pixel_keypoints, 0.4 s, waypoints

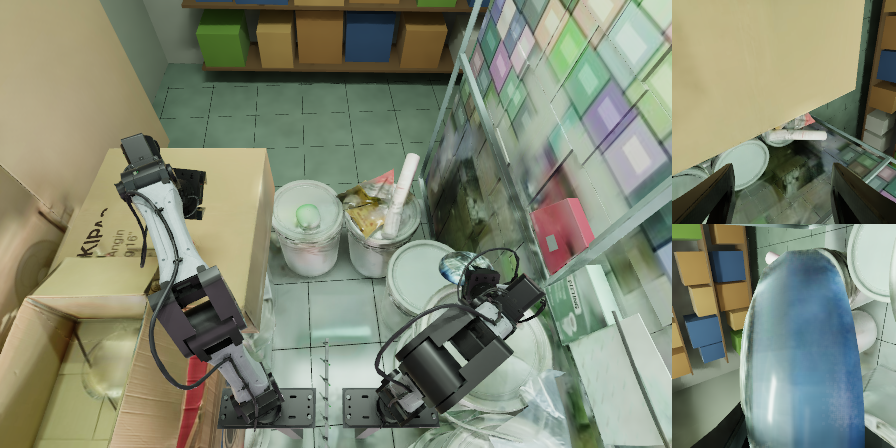R 329 121 909, -2 -40 92, -1 92 40, 37. L -309 -65 838, 8 -3 100, 10 -99 -4, 57. Camera 1041, 2 -54 -84

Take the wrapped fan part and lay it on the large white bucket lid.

R679678497663623507659647498 L331458538348473538341514502
